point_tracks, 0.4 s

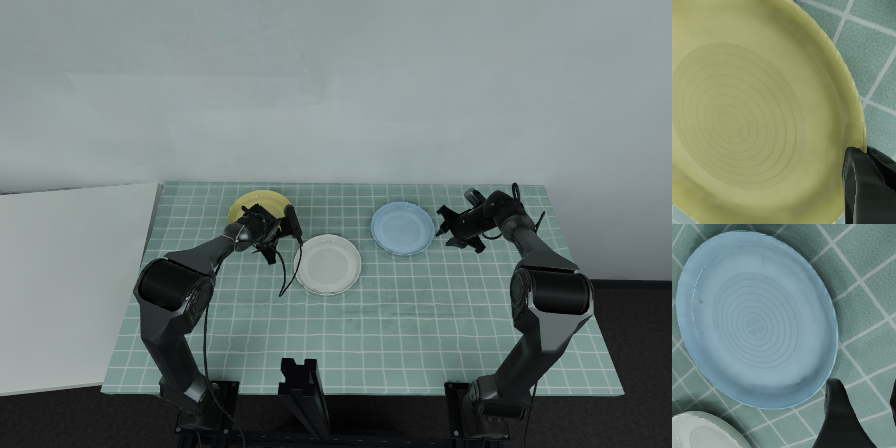R 284 33 961, -27 30 91, 70 72 -3, 28. L -185 47 991, -13 23 97, 28 94 -19, 1. Camera 920, -1 -55 -84
0: (473.3, 222.7, 0.851)
1: (438.7, 230.2, 0.962)
2: (451.8, 243.5, 0.960)
10: (264.3, 232.4, 0.875)
11: (268.0, 245.4, 0.989)
12: (266.0, 237.9, 0.993)

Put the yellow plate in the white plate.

0: (473.4, 222.8, 0.851)
1: (438.8, 230.3, 0.962)
2: (451.8, 243.5, 0.960)
10: (288.5, 261.7, 0.829)
11: (296.0, 270.3, 0.944)
12: (297.0, 262.5, 0.948)
